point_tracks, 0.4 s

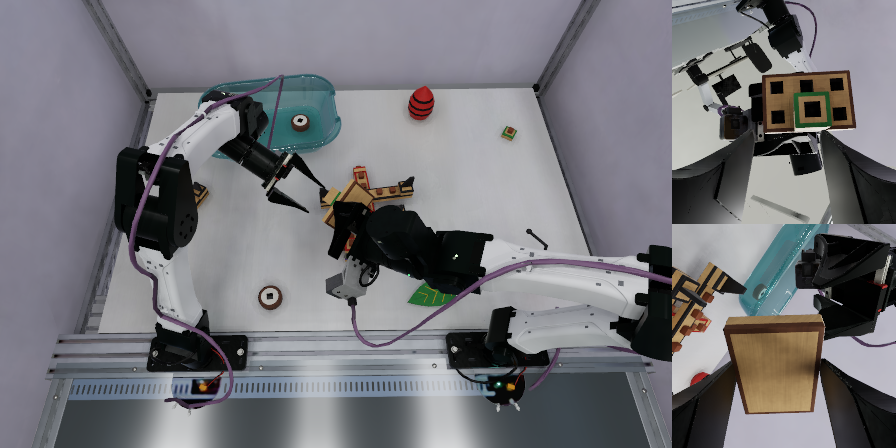R 22 -15 756, -65 -21 73, -62 -42 -67, 63. L -47 -53 780, 81 54 23, 57 -82 -8, 52. Camera 872, -1 -48 -88
0: (396.5, 230.0, 0.668)
1: (360.8, 225.0, 0.784)
2: (334.1, 205.9, 0.729)
10: (258.1, 160.8, 0.753)
11: (321.9, 180.9, 0.777)
12: (300.9, 211.9, 0.783)

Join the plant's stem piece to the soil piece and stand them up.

0: (395.1, 234.8, 0.682)
1: (359.4, 230.2, 0.794)
2: (336.3, 215.6, 0.750)
10: (260.0, 160.9, 0.755)
11: (324.3, 179.5, 0.775)
12: (304.2, 211.2, 0.779)
